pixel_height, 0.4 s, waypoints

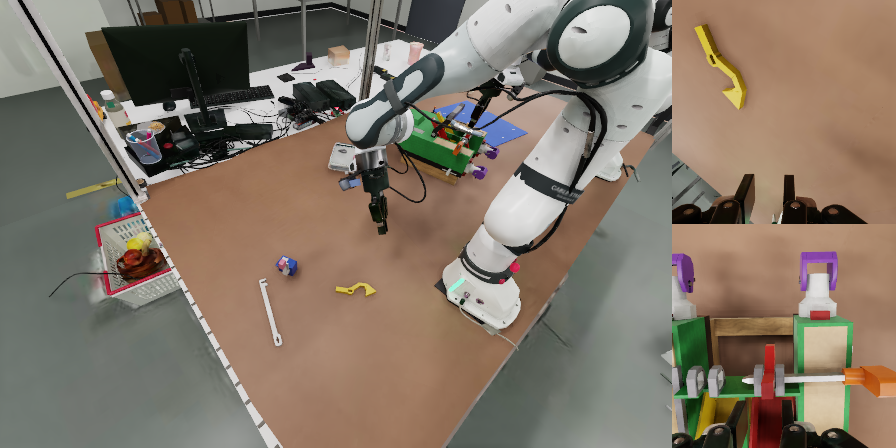R 555 516 1023, -3 100 3, -58 1 -81, 28. L 180 626 559, 23 77 -59, 36 50 79, 24. Camera 752, 5 74 67, 100 -7 0

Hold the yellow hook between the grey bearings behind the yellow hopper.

R473122236500500500501 L374241107527448504499
